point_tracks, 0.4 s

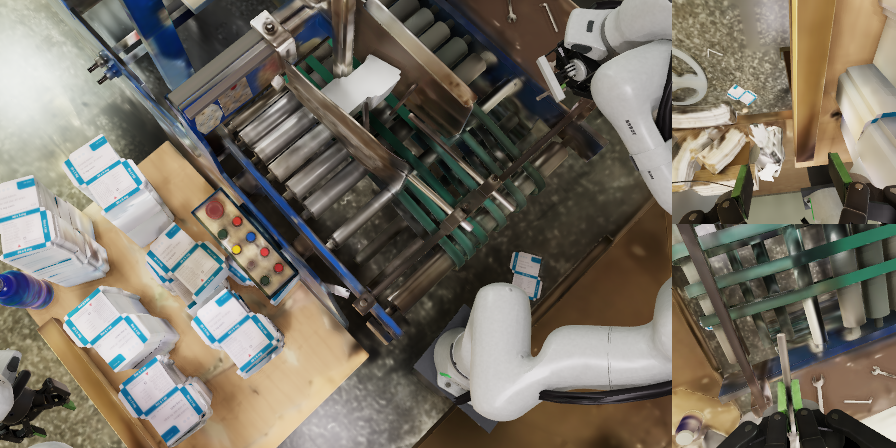R 447 -276 1124, -11 14 98, -52 -85 7, 6. L -594 416 1213, 30 52 80, 70 -69 18, 73. Camera 1468, 0 -26 -97
0: (595.8, 58.0, 1.006)
1: (565.5, 89.6, 1.123)
2: (558.4, 78.6, 1.125)
10: (15.3, 404.6, 1.116)
11: (74.7, 403.1, 1.221)
12: (40.3, 435.7, 1.204)

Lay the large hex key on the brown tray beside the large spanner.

0: (596.9, 11.5, 1.079)
1: (568.0, 43.4, 1.197)
2: (563.2, 35.1, 1.198)
10: (15.2, 404.7, 1.116)
11: (74.5, 403.2, 1.221)
12: (40.4, 435.7, 1.204)
